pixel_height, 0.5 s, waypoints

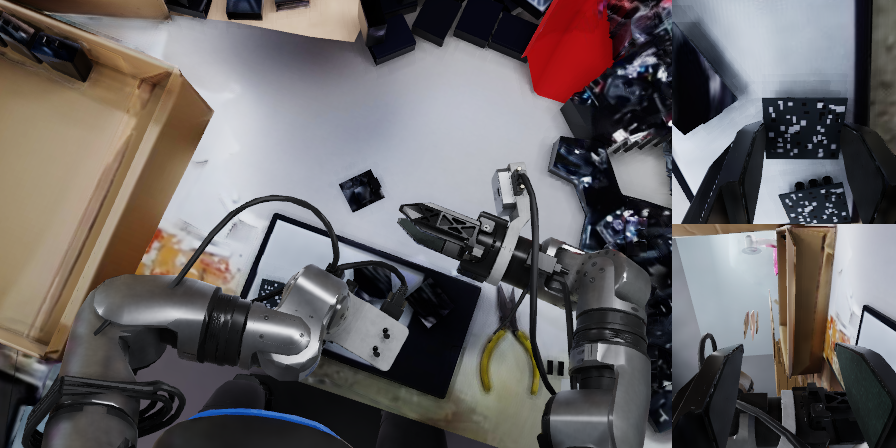R 74 765 146, -92 6 39, 5 100 -4, 52. L -11 866 53, 5 100 -5, -49 -2 -87, 40. Camera 888, 0 98 18, 100 0 0

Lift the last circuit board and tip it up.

R398211104516489449501 L327319020500500500513
